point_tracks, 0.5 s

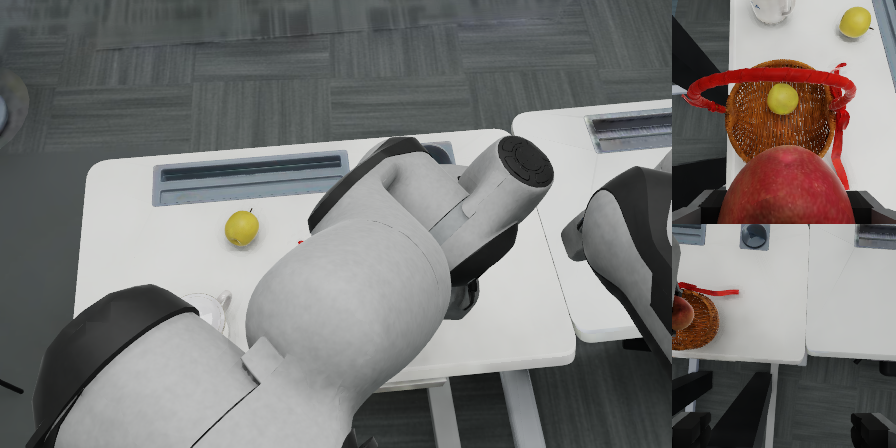R 343 28 707, 1 42 91, 99 -15 6, 78. L 137 56 901, -23 44 87, -2 -90 44, 57. Camera 1056, 0 -45 -90
0: (690.2, 199.8, 0.598)
1: (595.4, 254.7, 0.704)
2: (677.7, 241.7, 0.710)
10: (464.1, 226.6, 0.796)
11: (428.1, 238.3, 0.917)
12: (432.9, 287.1, 0.884)

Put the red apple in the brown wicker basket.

0: (690.1, 199.8, 0.598)
1: (595.4, 254.8, 0.704)
2: (677.7, 241.7, 0.710)
10: (459.4, 235.4, 0.816)
11: (425.4, 247.7, 0.936)
12: (429.5, 291.6, 0.905)
